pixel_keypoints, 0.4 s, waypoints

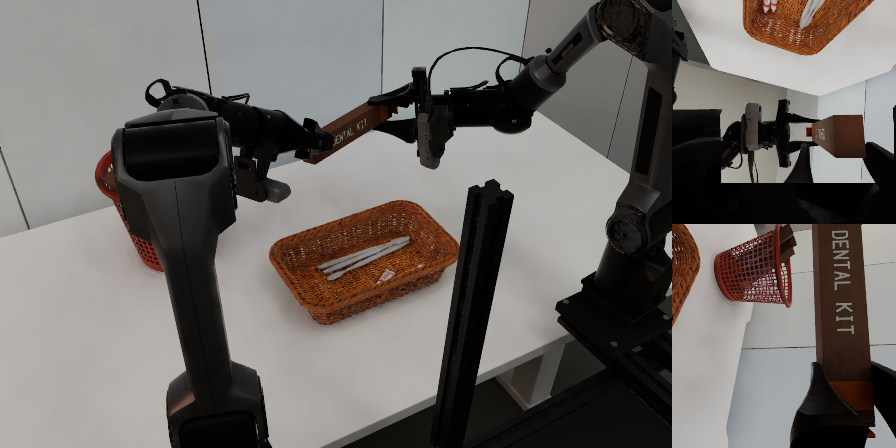R 67 -177 1112, -96 -4 29, -12 -85 -52, 35. L -35 -122 1007, 63 2 78, -75 -25 61, 49. Camera 829, 0 -77 -63

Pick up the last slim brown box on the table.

R616335500543357499540314501 L428364525466374524503387522
